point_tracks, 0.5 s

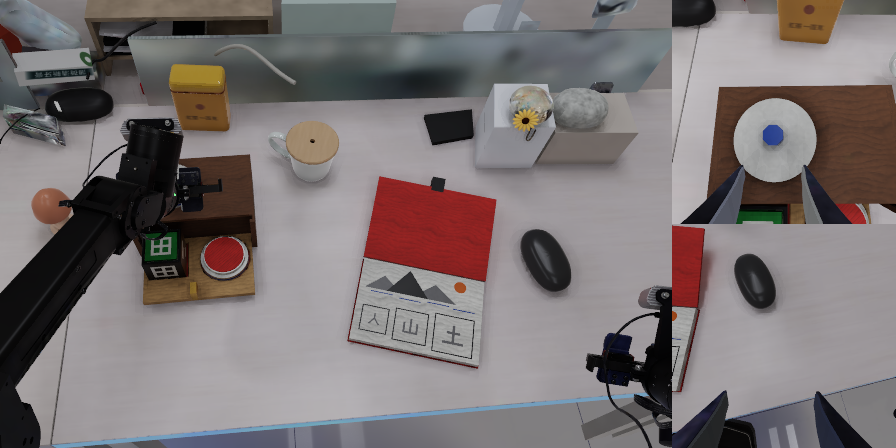R 382 159 743, 4 -17 98, 99 16 -2, 59. L -251 -53 852, -14 -17 98, 99 -8 13, 41. Camera 865, 7 -50 -86
0: (683.0, 389.1, 0.625)
1: (601.4, 342.2, 0.743)
2: (662.5, 352.3, 0.742)
10: (152.6, 197.9, 0.735)
11: (187.5, 186.7, 0.856)
12: (145.4, 189.4, 0.848)

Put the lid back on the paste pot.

0: (683.0, 389.0, 0.624)
1: (601.3, 342.1, 0.743)
2: (662.6, 352.2, 0.742)
10: (154.5, 191.7, 0.749)
11: (188.5, 181.3, 0.870)
12: (147.9, 184.0, 0.863)
